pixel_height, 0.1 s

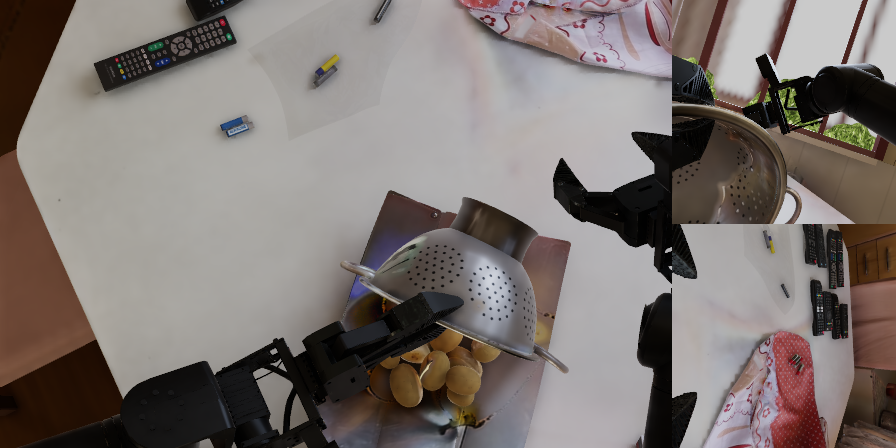R 318 1000 331, -28 59 76, 94 0 35, 95. L 126 906 115, 89 -1 45, 14 95 -27, 11. Camera 1210, 0 98 22, 100 0 0

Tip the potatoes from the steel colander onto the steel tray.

L428290317485495502489
